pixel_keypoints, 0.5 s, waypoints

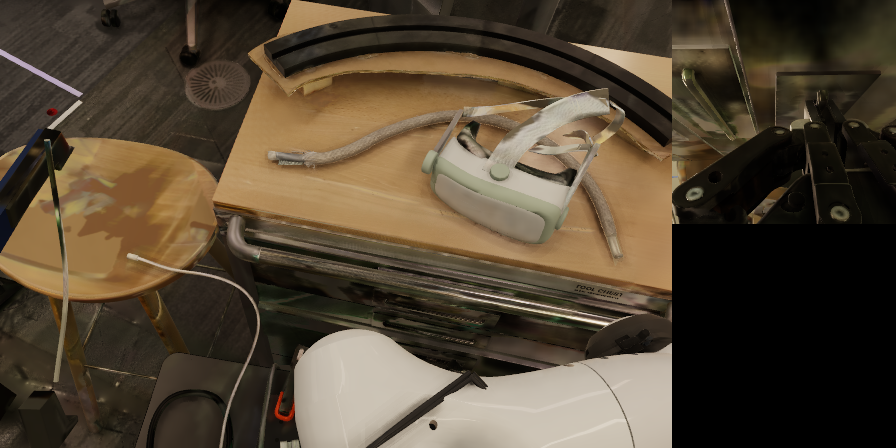R 213 262 1178, -54 -71 45, 0 53 85, 7. Camera 794, 0 -52 -85

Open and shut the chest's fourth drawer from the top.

R656846475613758477611762473
